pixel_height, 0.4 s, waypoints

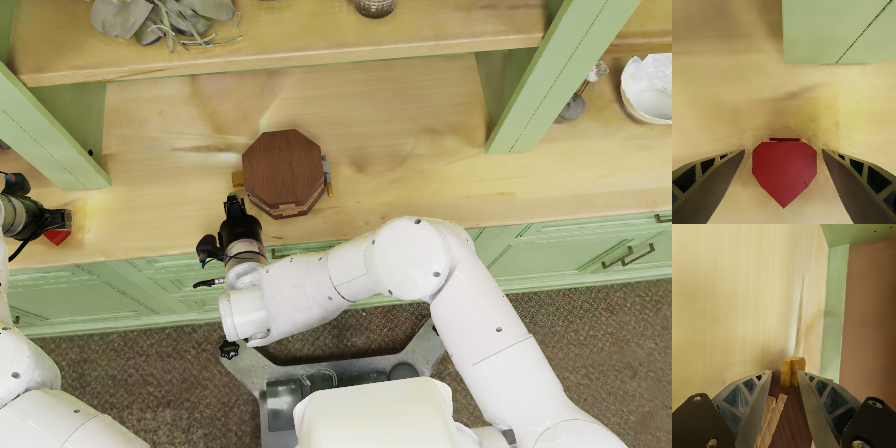R -194 983 410, -24 48 84, -8 -88 47, 26. L -573 1011 367, -2 96 26, 100 0 7, 66. Camera 1233, 0 94 34, 100 0 0

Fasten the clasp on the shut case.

R239201251500500500501 L055228215499500500460
